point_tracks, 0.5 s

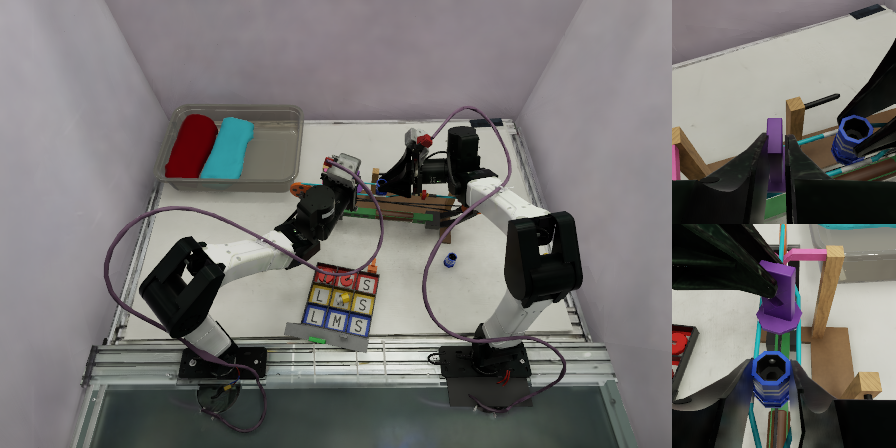R 115 -101 916, -98 0 20, 11 -84 52, 24. L 43 -111 901, 44 -76 48, 90 37 -24, 10. Camera 944, -2 -50 -86
0: (435.5, 181.2, 0.891)
1: (383.6, 189.4, 0.904)
2: (384.4, 175.1, 0.927)
10: (331.5, 215.0, 0.843)
11: (360.0, 179.3, 0.897)
12: (348.5, 175.0, 0.904)

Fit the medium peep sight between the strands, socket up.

0: (435.3, 180.7, 0.895)
1: (383.8, 185.0, 0.913)
2: (384.1, 178.5, 0.924)
10: (331.4, 215.0, 0.843)
11: (358.0, 178.6, 0.898)
12: (350.3, 175.7, 0.903)
